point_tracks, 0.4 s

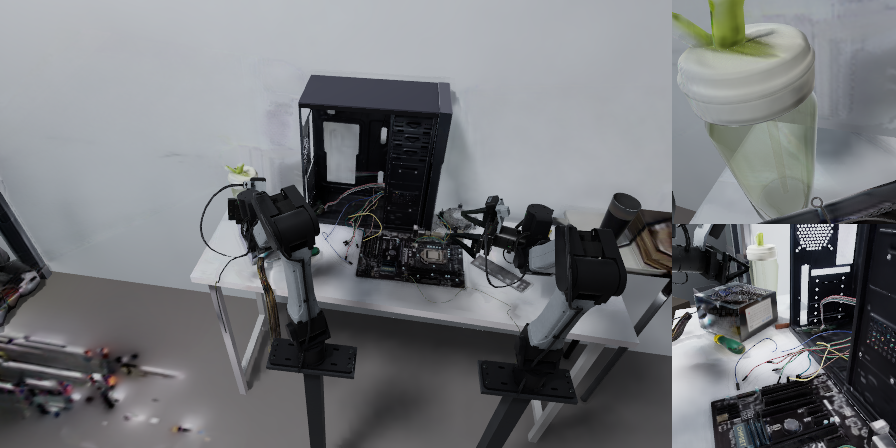R 321 4 1154, -88 -27 39, 47 -58 67, 97. L -242 -70 1304, -21 -48 85, 97 -2 23, 94. Camera 979, 0 -74 -67
0: (508.9, 238.8, 1.107)
1: (454.1, 239.1, 1.115)
2: (467.1, 212.7, 1.193)
10: (255.1, 219.3, 1.202)
11: (272.5, 199.7, 1.317)
12: (232.8, 200.2, 1.291)

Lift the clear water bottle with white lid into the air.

0: (508.8, 238.8, 1.108)
1: (454.0, 239.3, 1.114)
2: (467.1, 212.6, 1.193)
10: (251.9, 223.9, 1.213)
11: (268.2, 199.2, 1.321)
12: (228.7, 205.5, 1.302)
